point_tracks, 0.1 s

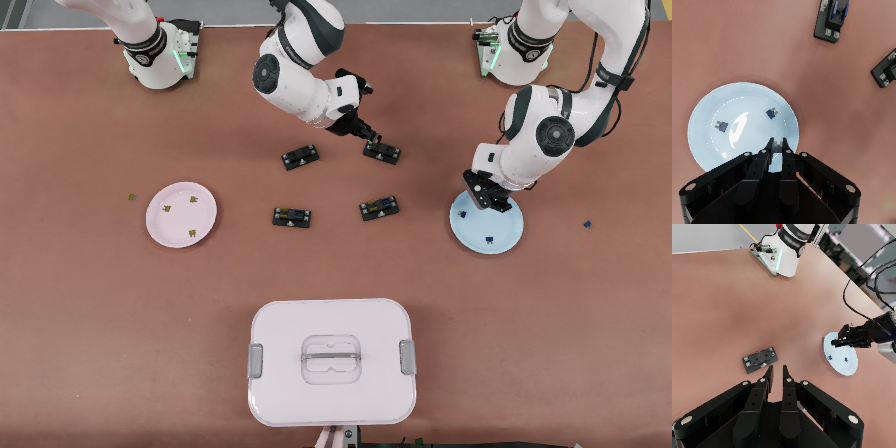R 92 -213 1022, 62 15 77, 61 51 -60, 18. L 369 -69 1067, -4 25 97, -44 -88 20, 16. Camera 1034, -2 -35 -94
0: (343.8, 119.7, 0.930)
1: (368.6, 133.6, 1.034)
2: (379.0, 139.7, 1.011)
10: (500.9, 180.8, 0.951)
11: (477.2, 190.9, 1.071)
12: (484.5, 203.3, 1.064)

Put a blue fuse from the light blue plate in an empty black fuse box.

0: (343.9, 119.8, 0.930)
1: (368.6, 133.6, 1.034)
2: (379.0, 139.6, 1.011)
10: (500.9, 172.9, 0.917)
11: (472.9, 183.1, 1.035)
12: (478.0, 189.6, 1.034)
